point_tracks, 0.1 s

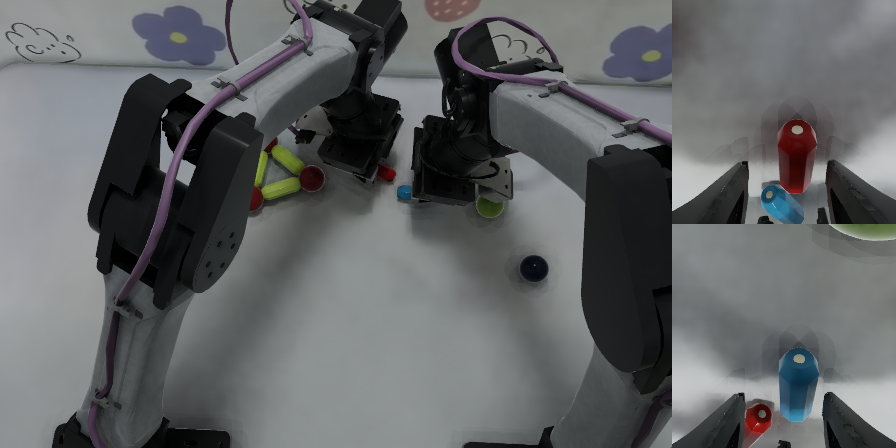R 110 -54 751, -27 28 92, -7 95 -31, 40. L 50 -78 761, 26 43 86, 47 -84 27, 40. Camera 721, -2 -33 -94
0: (463.1, 146.3, 0.641)
1: (420.4, 162.4, 0.760)
2: (419.2, 204.7, 0.742)
10: (351.8, 111.4, 0.658)
11: (383.3, 147.5, 0.770)
12: (363.0, 183.8, 0.753)

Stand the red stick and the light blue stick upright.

0: (463.6, 155.2, 0.652)
1: (421.5, 171.5, 0.772)
2: (420.6, 212.8, 0.752)
10: (352.8, 115.4, 0.671)
11: (383.6, 149.6, 0.783)
12: (363.4, 185.7, 0.767)
